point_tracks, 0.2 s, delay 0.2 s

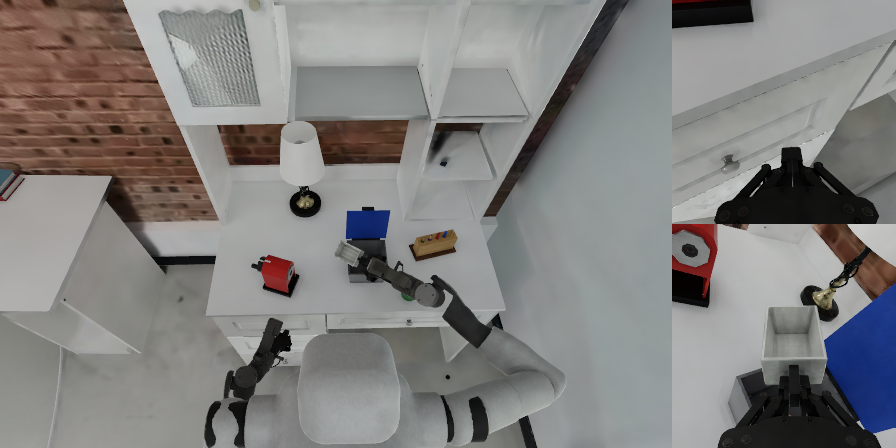R 86 118 1191, -67 -32 67, 44 -90 2, 9. L -168 370 1265, 33 -29 90, 91 34 -22, 0. Camera 1195, 1 -57 -82
0: (391.7, 276.3, 1.111)
1: (360.8, 264.9, 1.191)
2: (364.8, 256.8, 1.191)
10: (269.6, 353.6, 1.157)
11: (289.3, 333.7, 1.263)
12: (284.1, 331.3, 1.268)

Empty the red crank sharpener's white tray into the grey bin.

0: (378.7, 284.8, 1.121)
1: (346.9, 275.0, 1.194)
2: (349.5, 269.4, 1.198)
10: (269.5, 353.5, 1.157)
11: (289.3, 333.6, 1.263)
12: (284.1, 331.2, 1.267)
